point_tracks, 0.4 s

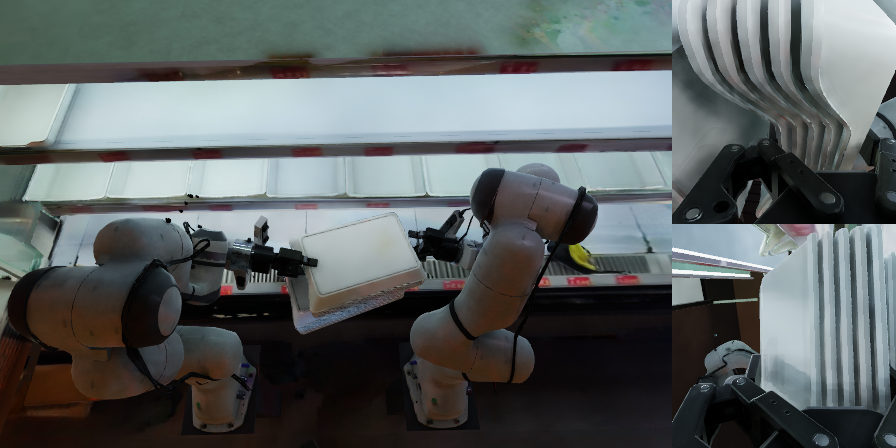R 195 52 1119, -97 -18 -17, -24 54 80, 88. L -61 119 1032, 98 17 9, 16 -47 -87, 66. Camera 1181, -1 -47 -88
0: (439.5, 248.3, 1.140)
1: (409.3, 231.9, 1.075)
2: (395.3, 250.5, 1.162)
10: (269.8, 260.4, 1.021)
11: (315.5, 261.7, 0.994)
12: (311.9, 273.3, 1.069)

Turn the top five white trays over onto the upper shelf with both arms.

0: (439.2, 246.1, 1.134)
1: (408.5, 228.6, 1.073)
2: (394.8, 247.3, 1.161)
10: (270.6, 257.7, 1.017)
11: (315.9, 261.8, 0.998)
12: (313.3, 269.6, 1.056)
